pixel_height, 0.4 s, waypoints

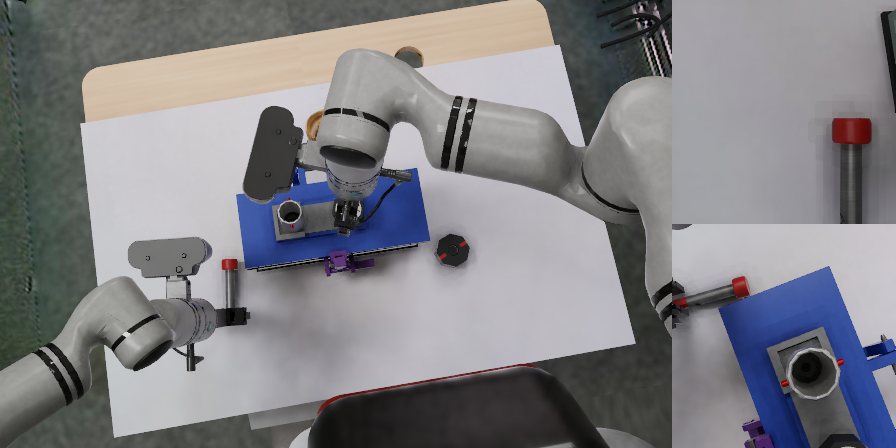R 18 806 174, 0 100 -1, 20 1 98, 50. L -163 960 35, 12 99 7, 99 -13 4, 26. Camera 984, 0 98 18, 100 0 0

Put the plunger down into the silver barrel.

R350203178500500500499 L229316016501500500493
